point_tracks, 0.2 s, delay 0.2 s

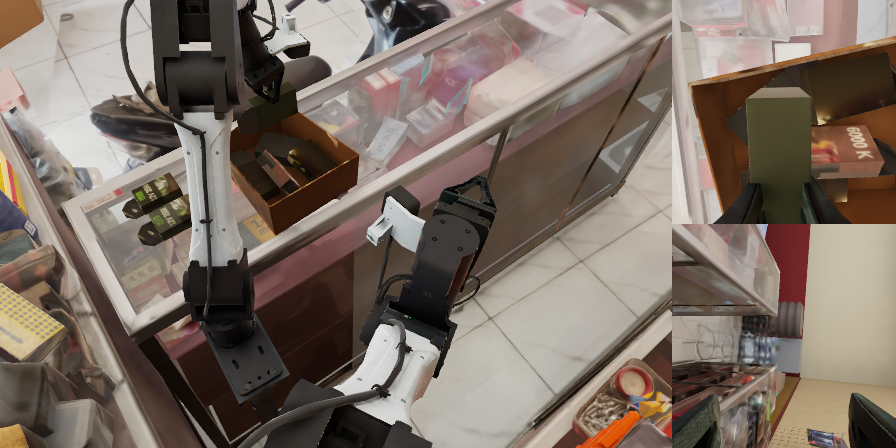R 177 -28 700, 43 -63 65, 8 -69 -72, 63. L -123 -245 997, 23 47 86, 57 65 -50, 21. Camera 957, 0 -56 -83
0: (443.1, 264.9, 0.622)
1: (462.8, 224.7, 0.730)
2: (479.7, 179.3, 0.670)
10: (246.7, 45.1, 0.894)
11: (276.0, 99.2, 0.987)
12: (264.9, 87.7, 1.007)

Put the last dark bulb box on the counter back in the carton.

0: (442.9, 265.1, 0.622)
1: (462.6, 225.2, 0.730)
2: (479.6, 179.2, 0.669)
10: (242.2, 83.3, 0.956)
11: (269.3, 132.1, 1.046)
12: (260.3, 122.4, 1.065)
